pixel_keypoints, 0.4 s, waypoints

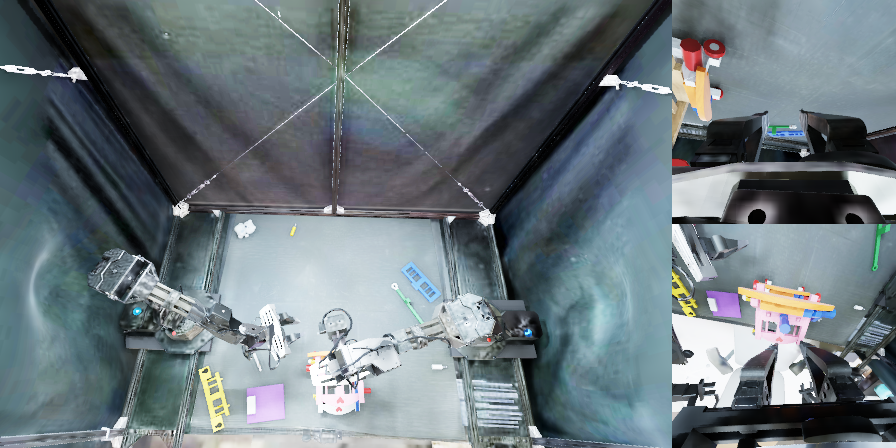R 19 367 864, -2 48 88, 97 -20 13, 31. L -110 314 1073, 59 16 79, -40 -79 46, 32. Camera 1215, 2 -47 -88

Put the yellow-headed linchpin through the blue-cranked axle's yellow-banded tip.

R510724498503749488513714510 L435610555452593560464612563
